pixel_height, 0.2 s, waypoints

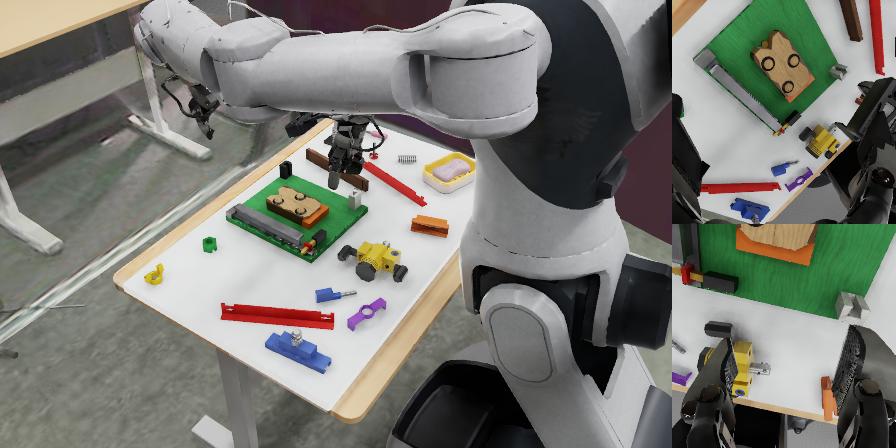R 11 758 1062, -18 98 -4, 41 11 90, 70. L -196 631 1090, 29 87 39, 87 -41 27, 108. Camera 883, 0 64 77, 100 0 0

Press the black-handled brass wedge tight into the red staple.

R332195104497507496499 L229109266502492497501
